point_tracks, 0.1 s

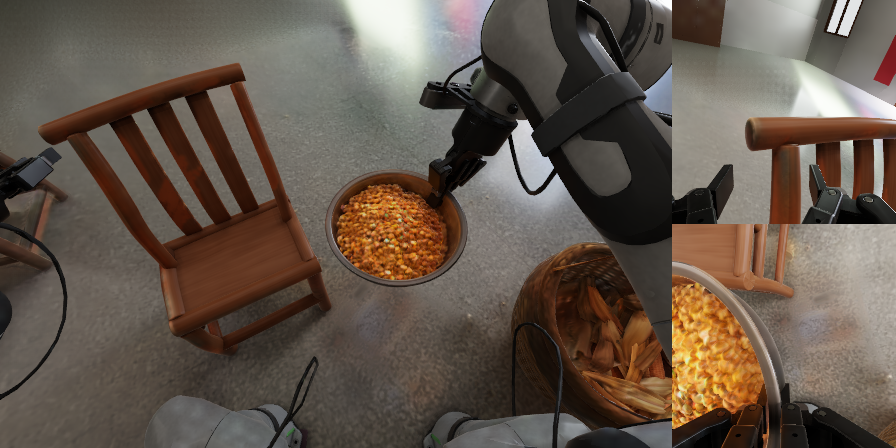R 180 -45 558, -27 69 67, 79 -23 56, 12. L -523 -114 549, 7 -70 72, 94 -18 -27, 66. Camera 1003, -6 -52 -85
0: (475.0, 140.2, 0.478)
1: (431.2, 200.3, 0.549)
2: (442.0, 197.0, 0.567)
10: (-21.8, 203.3, 0.463)
11: (56.0, 153.2, 0.537)
12: (22.8, 164.9, 0.560)

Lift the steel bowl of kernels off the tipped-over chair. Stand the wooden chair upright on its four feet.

0: (449.0, 146.8, 0.483)
1: (408.2, 202.1, 0.560)
2: (415.8, 200.6, 0.571)
10: (-23.9, 204.5, 0.457)
11: (56.2, 154.5, 0.532)
12: (22.3, 166.0, 0.556)
